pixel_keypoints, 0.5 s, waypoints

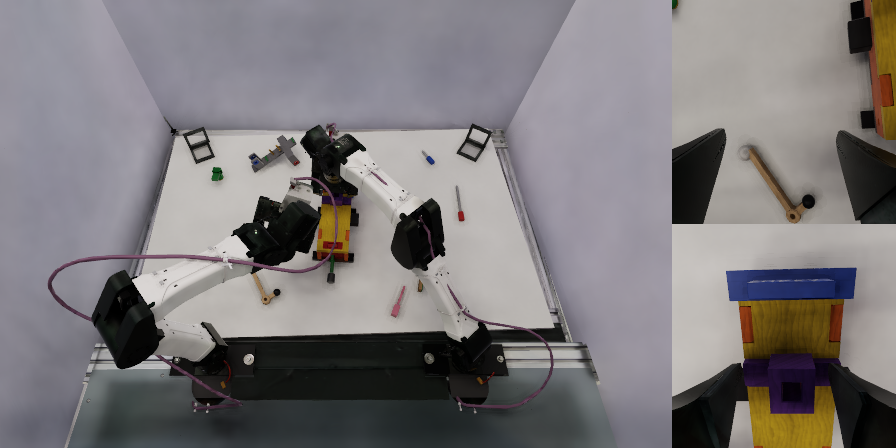R -2 -91 1047, 4 5 100, 100 6 -4, 72. L -133 11 929, -7 -37 92, 94 28 19, 93. Camera 961, -1 -51 -86

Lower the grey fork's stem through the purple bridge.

R497441483481449485517452485 L395538488415552498378505492
